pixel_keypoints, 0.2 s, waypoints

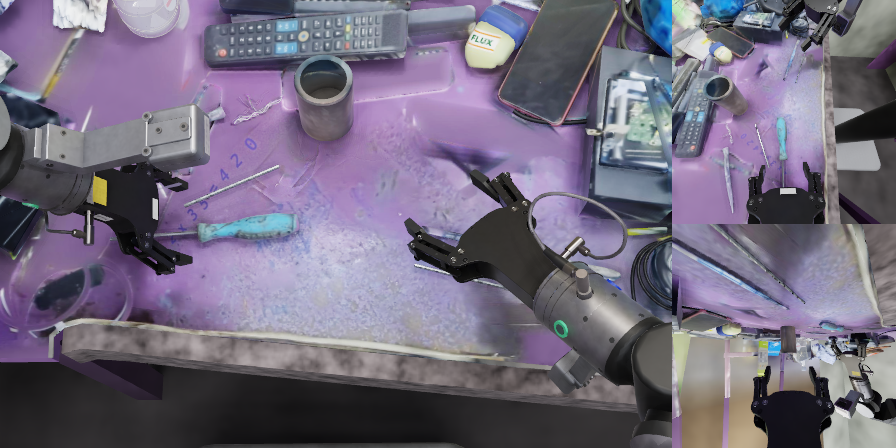R 103 -15 758, -53 -51 68, -80 57 -19, 69. L -158 -3 831, 48 23 84, 7 95 -31, 70. Camera 851, 1 -30 -95

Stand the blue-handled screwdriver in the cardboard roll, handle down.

R705584500653432501573519500 L260451511348544514346451504
